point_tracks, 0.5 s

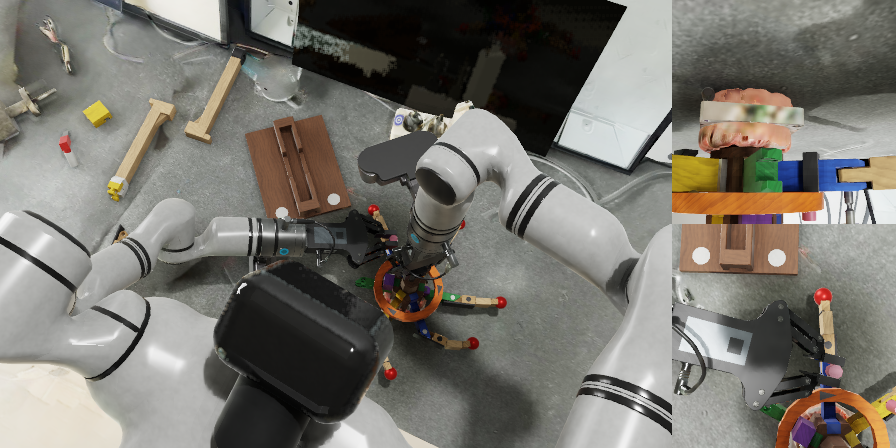R 114 63 884, 0 37 93, 95 -30 12, 24. L 84 25 972, 97 3 24, -7 -92 38, 11. Camera 1013, 0 -38 -93
0: (427.7, 238.7, 0.773)
1: (401.4, 272.5, 0.882)
2: (430.1, 263.1, 0.887)
10: (314.6, 238.1, 0.943)
11: (388.3, 230.6, 0.978)
12: (390.3, 249.3, 0.966)

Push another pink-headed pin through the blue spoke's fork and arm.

0: (427.7, 238.7, 0.773)
1: (409.3, 269.9, 0.883)
2: (422.3, 265.7, 0.886)
10: (314.7, 240.5, 0.956)
11: (387.8, 235.3, 0.989)
12: (389.4, 249.5, 0.979)
